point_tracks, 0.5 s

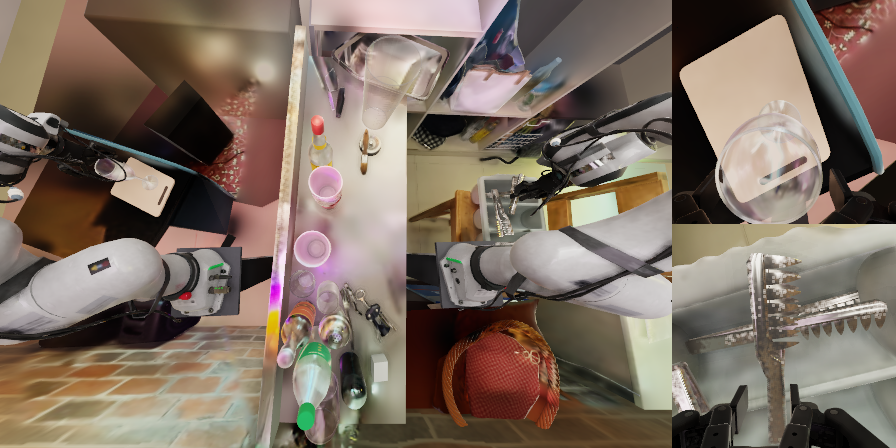R 815 -120 844, -8 30 95, 96 27 0, 40. L -880 -217 740, -1 15 99, 73 -67 11, 89. Camera 905, 3 -14 -99
0: (548.5, 183.8, 0.730)
1: (511.1, 195.4, 0.844)
2: (524.0, 199.1, 0.844)
10: (70.2, 152.9, 0.621)
11: (124.3, 160.0, 0.746)
12: (100.4, 177.8, 0.734)

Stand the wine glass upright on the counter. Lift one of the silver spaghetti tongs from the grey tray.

0: (544.6, 184.9, 0.748)
1: (508.8, 196.3, 0.863)
2: (521.4, 199.8, 0.862)
10: (72.5, 153.5, 0.632)
11: (125.0, 160.3, 0.757)
12: (101.2, 177.7, 0.744)
